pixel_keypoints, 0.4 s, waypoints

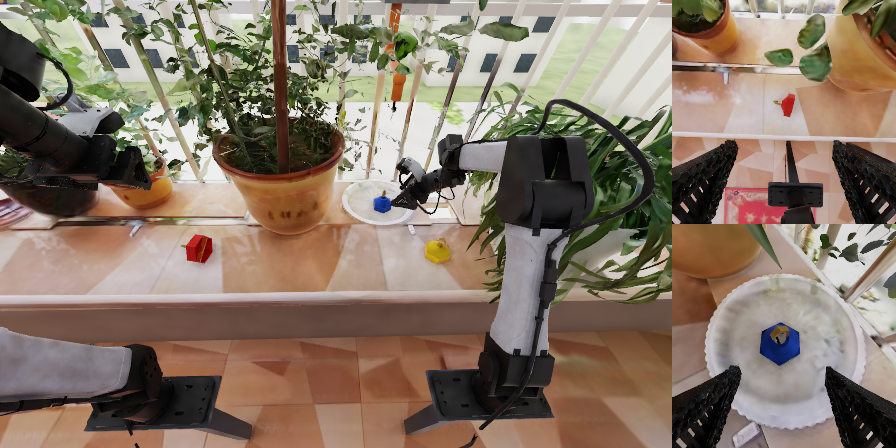R 199 -90 772, -63 24 74, 48 -63 61, 85. L -386 -72 435, -3 32 95, 100 -1 4, 94. Camera 568, 1 -70 -72

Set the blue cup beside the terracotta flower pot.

R577449566541481564551456553
